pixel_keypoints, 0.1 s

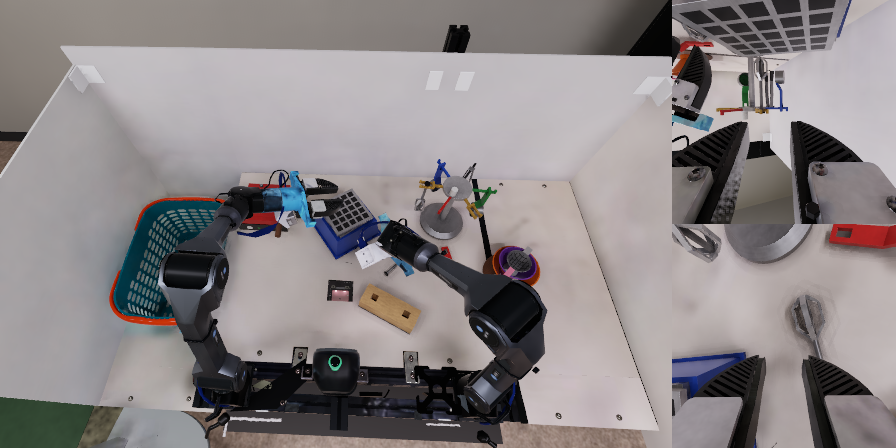R 166 60 955, 19 12 97, 40 90 -19, 33. L -1 -73 910, 90 -10 43, -31 -83 46, 33. Camera 1077, -1 -50 -86

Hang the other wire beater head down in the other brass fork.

R555537509554532508567559498 L456463500496445502503473498
